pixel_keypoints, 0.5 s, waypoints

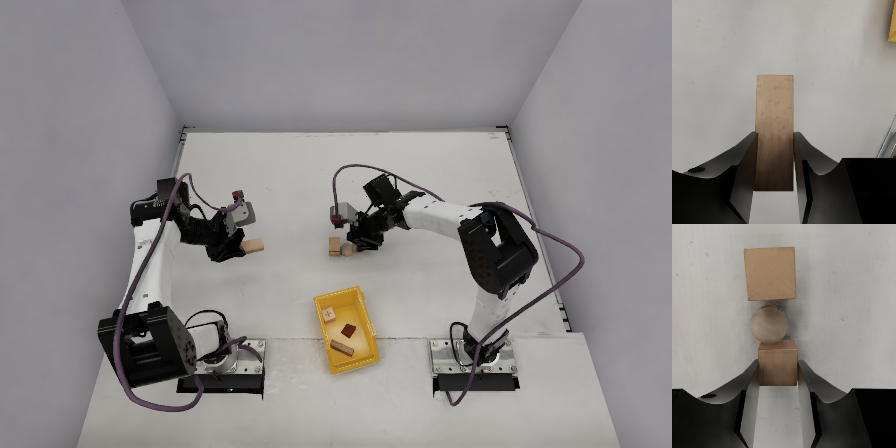R 68 55 1031, -59 38 71, 1 -88 48, 30. L -231 53 886, 65 13 75, 38 80 -47, 30. Camera 963, 0 -50 -87

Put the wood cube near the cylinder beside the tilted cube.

R555511506525539513526530500 L357526500405538508404528492
